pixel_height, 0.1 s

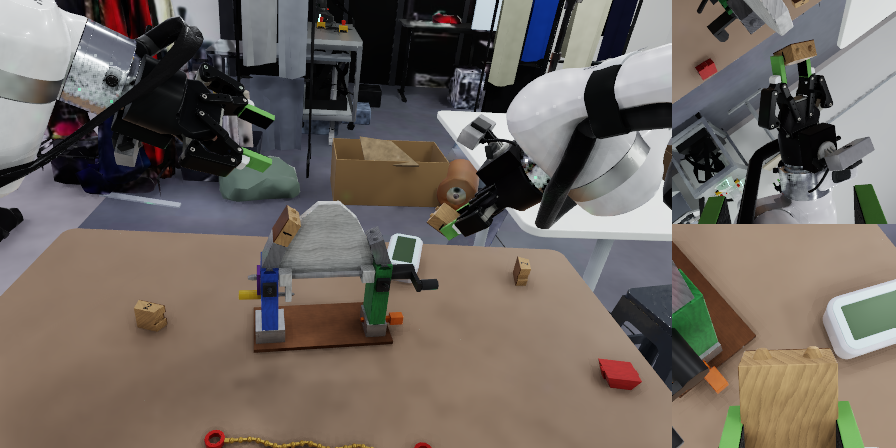R 222 375 688, -49 77 41, 52 -12 84, 45. L -79 209 574, 83 45 33, -4 -53 85, 64. Camera 593, 3 49 87, 100 -6 0

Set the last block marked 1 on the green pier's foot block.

R441217234507489502460 L264144384502500503499
